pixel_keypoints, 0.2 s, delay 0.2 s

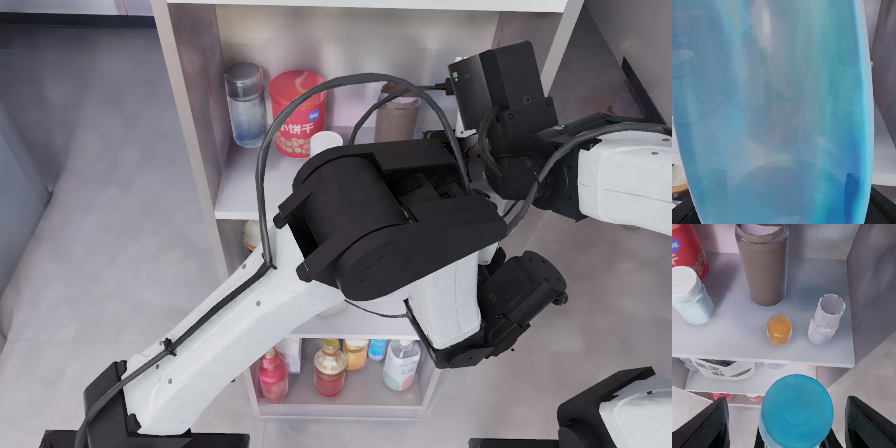R 142 -77 640, -6 -15 99, 100 -4 5, 58. L 148 8 746, -15 -65 74, 99 -8 13, 59. Camera 283, 2 -65 -76

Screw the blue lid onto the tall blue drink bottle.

R654404496587398498655395496 L635605500626506498585511502
